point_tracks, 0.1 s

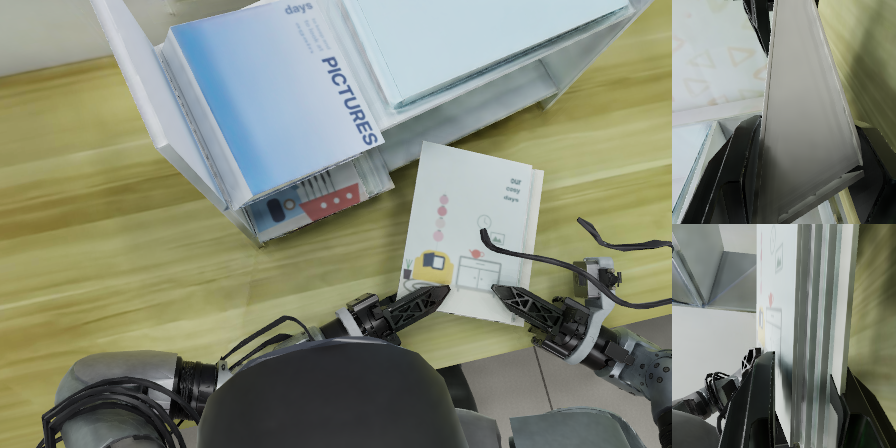R 179 75 627, -87 -49 6, 1 10 100, 20. L 107 73 623, 87 -45 19, -18 8 98, 39. Camera 712, 0 -18 -98
0: (595.1, 346.2, 0.620)
1: (502.7, 292.1, 0.607)
2: (493.0, 291.3, 0.647)
10: (337.9, 343.6, 0.600)
11: (424.4, 289.5, 0.652)
12: (443.1, 291.6, 0.594)

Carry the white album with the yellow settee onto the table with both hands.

0: (599.2, 354.4, 0.619)
1: (504.6, 299.4, 0.615)
2: (499.5, 298.8, 0.635)
10: (340.9, 351.7, 0.597)
11: (434.3, 298.1, 0.628)
12: (440.6, 299.2, 0.609)
